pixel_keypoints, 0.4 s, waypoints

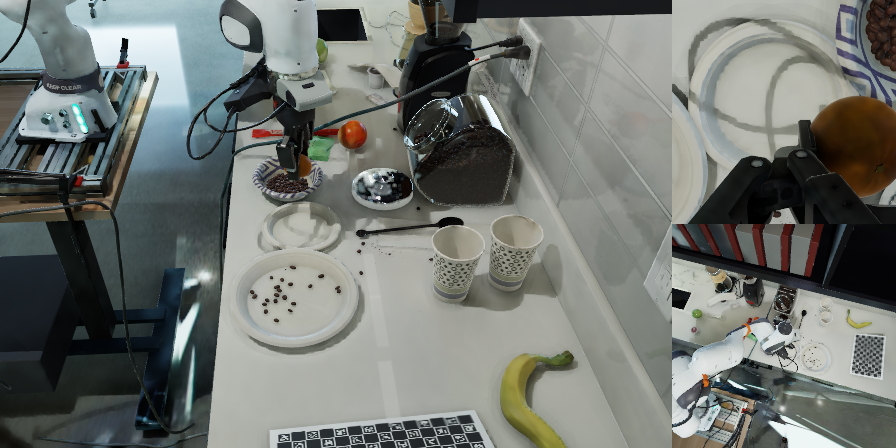R -72 -107 1199, 0 76 65, 30 -62 72, 47. Camera 808, 0 -77 -64

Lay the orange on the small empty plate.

R465391500464476512469464488
